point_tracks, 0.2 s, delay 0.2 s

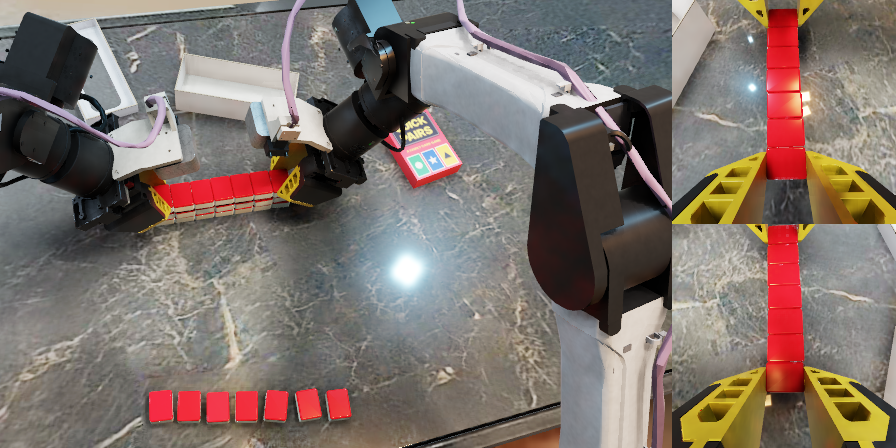R -58 -51 759, -71 46 53, -26 -87 41, 28. L -191 -30 720, 46 26 85, 26 88 -41, 28. Camera 693, 16 -46 -87
0: (362.7, 120.8, 0.695)
1: (289.7, 197.1, 0.749)
2: (280.0, 161.0, 0.768)
10: (66.4, 158.0, 0.618)
11: (160.1, 215.9, 0.710)
12: (153.3, 177.0, 0.729)

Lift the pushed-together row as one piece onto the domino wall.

0: (346.8, 118.6, 0.689)
1: (267.1, 192.0, 0.734)
2: (258.2, 163.6, 0.749)
10: (80.9, 144.8, 0.616)
11: (179.4, 197.1, 0.705)
12: (175.9, 165.8, 0.720)
